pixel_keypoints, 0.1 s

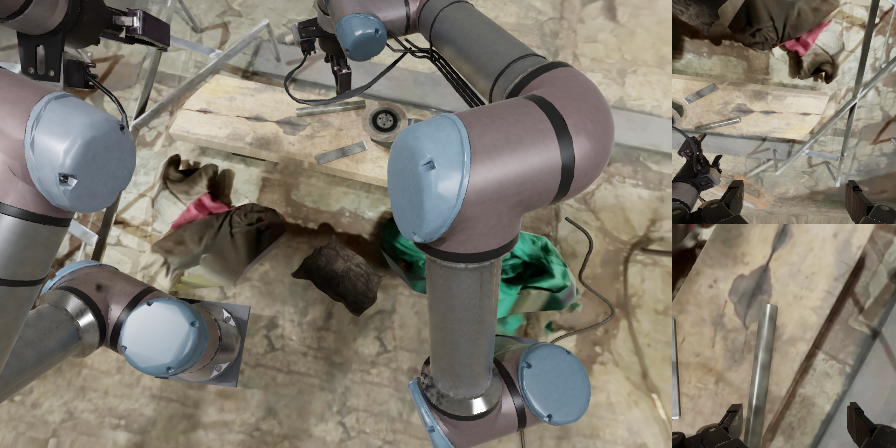R -1 -341 954, -2 31 95, -27 -92 29, 88. L -278 -250 556, 5 -19 98, -99 -12 3, 87. Camera 1030, 2 -31 -95

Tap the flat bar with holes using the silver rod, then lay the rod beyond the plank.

R502269525504346523498292521
